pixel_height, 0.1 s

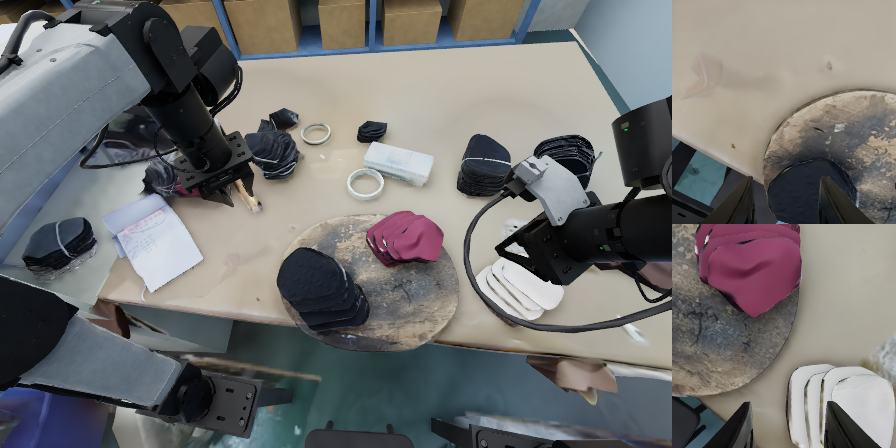R 222 358 179, -25 89 39, 84 0 54, 37. L -193 352 286, 3 100 3, 87 -4 50, 33. Camera 550, -7 85 53, 100 8 0

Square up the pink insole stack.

R493243182500485502499 L251198194493482494499
